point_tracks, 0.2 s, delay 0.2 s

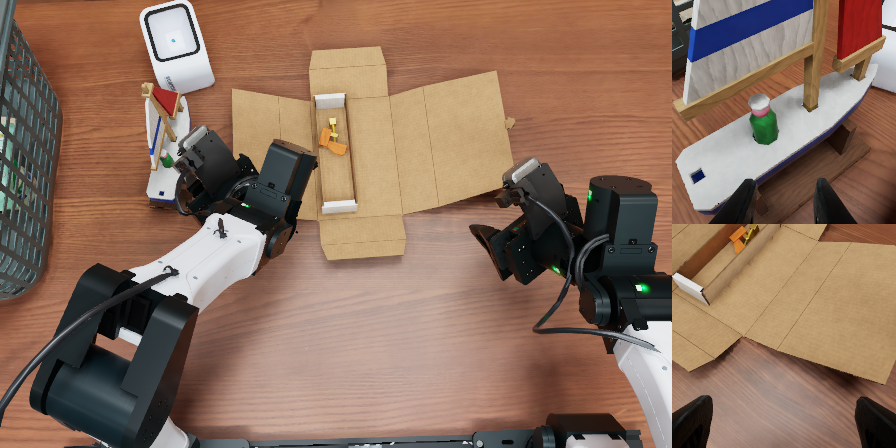R 208 -9 794, -44 -34 83, 80 -57 19, 69. L -194 -72 873, -66 -40 63, 68 -68 28, 26. Camera 901, 0 -32 -95
0: (570.3, 252.2, 0.694)
1: (472.8, 236.5, 0.785)
2: (525.1, 197.0, 0.802)
10: (246.3, 205.7, 0.797)
11: (209.3, 162.1, 0.879)
12: (184.8, 183.9, 0.866)

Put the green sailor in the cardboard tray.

0: (570.1, 252.3, 0.694)
1: (472.9, 236.3, 0.785)
2: (524.8, 197.2, 0.802)
10: (239.6, 195.3, 0.796)
11: (195.0, 152.0, 0.869)
12: (172.3, 177.3, 0.857)
